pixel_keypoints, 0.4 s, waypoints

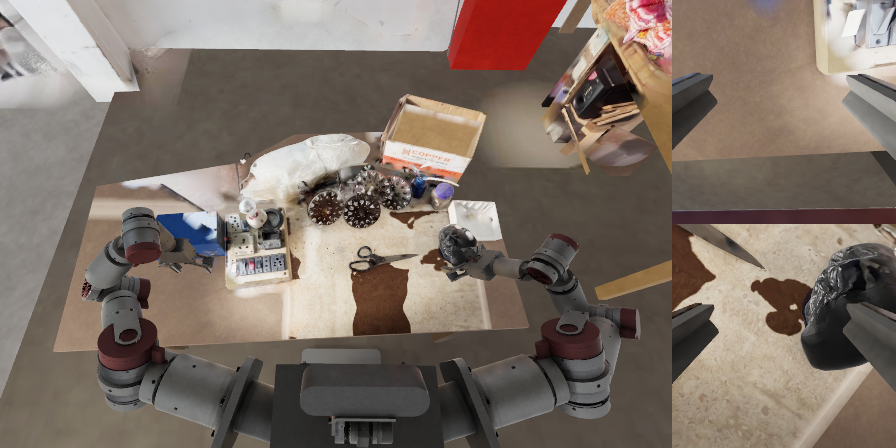R 380 116 1119, -25 1 97, 76 -62 21, 82. L -435 143 1063, -1 45 89, 100 1 0, 82. Camera 1191, 1 -42 -91

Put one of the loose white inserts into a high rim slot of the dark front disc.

R591570551555568529575539536 L345548500377569500344569500
